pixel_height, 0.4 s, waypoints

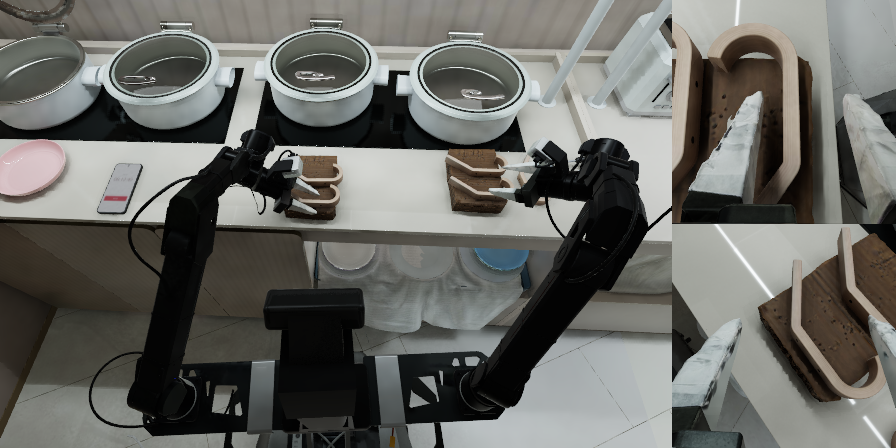R 368 682 511, -64 54 55, 65 0 76, 80. L -68 764 510, 83 55 -6, -7 -1 -100, 46. Camera 834, -2 86 50, 100 2 0

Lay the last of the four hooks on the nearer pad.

R505179151500500500501 L280198133501499500534
